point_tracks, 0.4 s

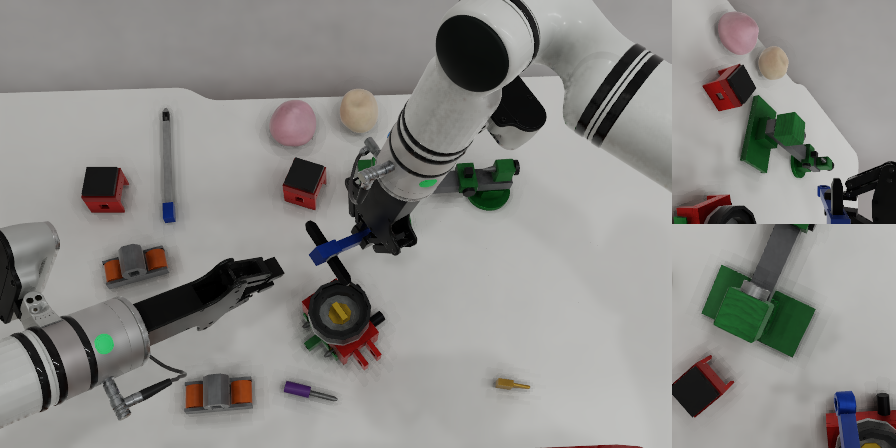R 31 10 704, -22 40 89, 54 81 -23, 10. L -66 48 618, 69 -26 67, 49 -52 -70, 15. Camera 796, 0 -45 -90
0: (401.5, 180.6, 0.597)
1: (358.2, 221.9, 0.707)
2: (373.9, 245.2, 0.700)
10: (147.8, 323.2, 0.537)
11: (271.5, 266.8, 0.606)
12: (255.6, 285.0, 0.630)

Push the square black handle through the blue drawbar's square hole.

0: (412.4, 207.6, 0.585)
1: (367.7, 246.4, 0.695)
2: (380.9, 260.9, 0.692)
10: (145.6, 323.2, 0.542)
11: (273.1, 276.0, 0.610)
12: (246.5, 291.3, 0.642)
